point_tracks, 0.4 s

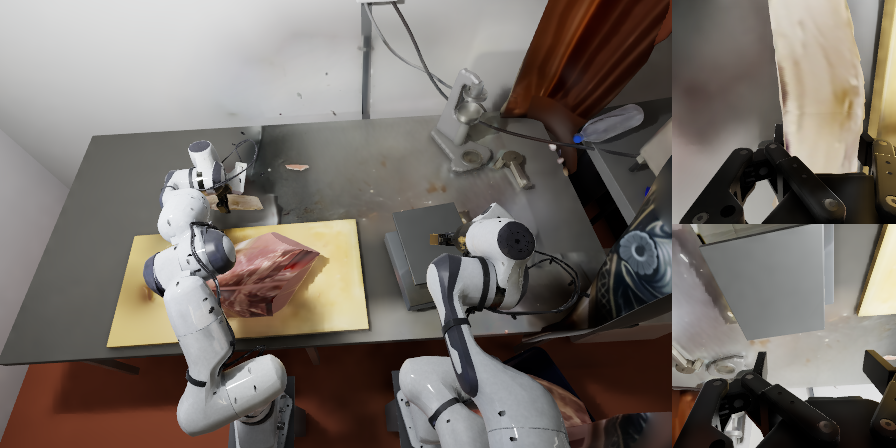R 319 40 965, -1 3 100, -100 2 -1, 87. L -438 -77 1432, 2 52 85, 6 85 -52, 61. Camera 1253, -3 -51 -86
0: (469.0, 239.1, 0.845)
1: (471.6, 238.2, 0.965)
2: (432.7, 239.0, 0.964)
10: (219.8, 187.3, 1.329)
11: (227.7, 213.5, 1.411)
12: (229.8, 197.1, 1.453)

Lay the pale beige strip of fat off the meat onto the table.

10: (221.1, 192.5, 1.359)
11: (229.3, 213.9, 1.451)
12: (230.3, 205.3, 1.473)
